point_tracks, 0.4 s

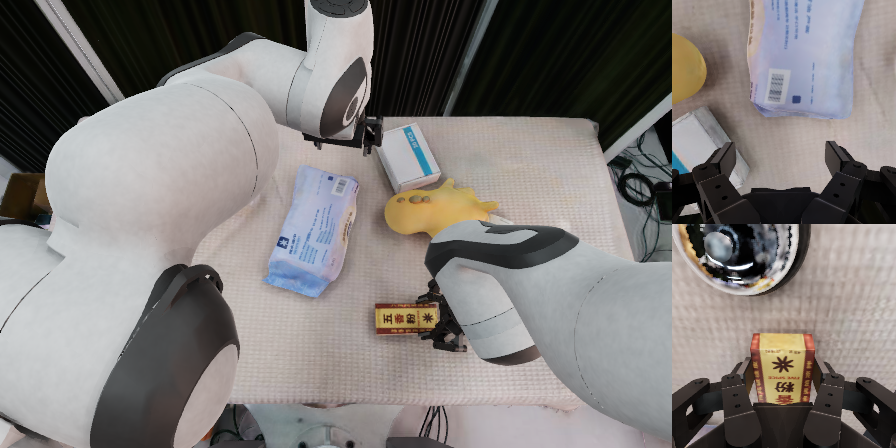R 163 171 811, -43 33 84, 1 93 -36, 50. L 13 -144 833, 3 37 93, -98 -16 9, 79. Camera 845, 2 -36 -93
0: (470.7, 306.2, 0.710)
1: (424.1, 298.4, 0.824)
2: (427.2, 337.3, 0.799)
10: (341.9, 107.5, 0.722)
11: (317.0, 143.1, 0.838)
12: (369.2, 150.8, 0.829)

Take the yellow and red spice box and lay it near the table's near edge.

0: (469.0, 306.7, 0.715)
1: (424.3, 310.0, 0.821)
2: (425.7, 326.6, 0.810)
10: (342.4, 102.1, 0.748)
11: (316.4, 134.0, 0.865)
12: (365.4, 147.9, 0.855)
